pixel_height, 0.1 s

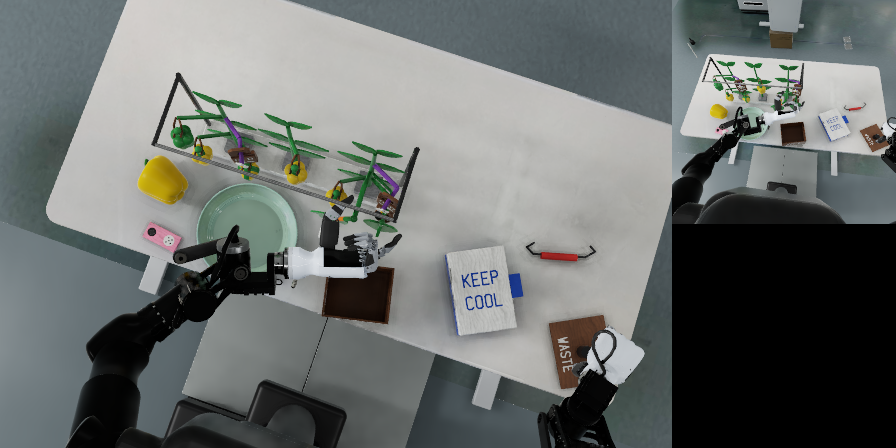R 485 1503 -47, -13 98 13, 71 0 70, 69, tips -27 104 191, -29 190 205, -38 125 157, -59 130 148, -79 136 140. L 64 1319 188, 57 -5 82, 81 15 -56, 93, tips 8 88 194, 4 212 193, 23 127 151, 45 133 146, 66 138 140. Camera 1560, 0 99 13, 100 0 0

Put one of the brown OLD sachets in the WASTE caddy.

R590353057500500500506i500500500 L377216245487498490500
